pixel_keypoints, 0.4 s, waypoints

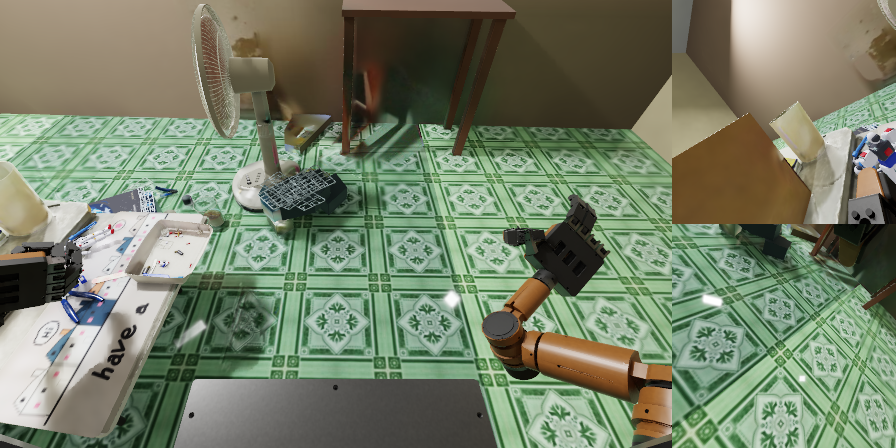R 518 27 853, -15 -5 99, -99 8 -15, 150, tips -94 -46 167, -184 -207 115, -161 -231 111, -37 -90 43, -19 -109 35. L -709 93 761, -62 -37 69, 75 -53 39, 76, tips -94 69 153, -121 148 155, -97 167 151, -38 91 41, -19 109 34. Base. Camera 786, 0 -69 -73

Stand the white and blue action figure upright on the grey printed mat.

done
